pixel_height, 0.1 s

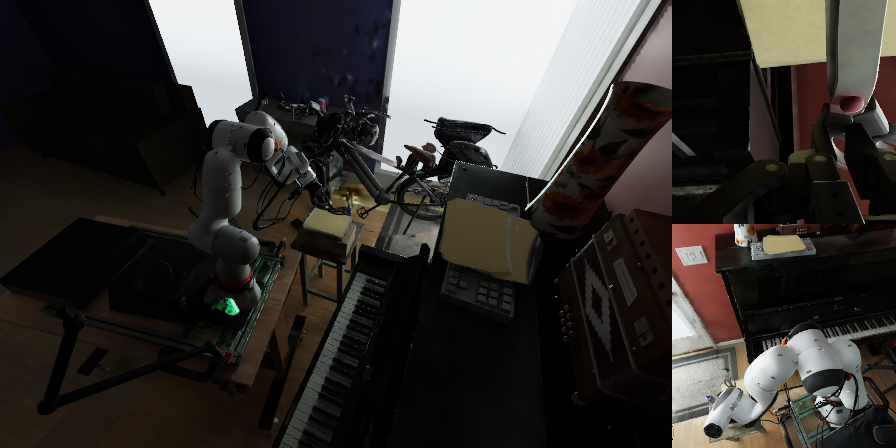R -29 958 1088, 58 74 -32, 49 -1 87, 14. Camera 1102, 0 70 71, 100 0 0

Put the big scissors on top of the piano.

R330207155499501501486
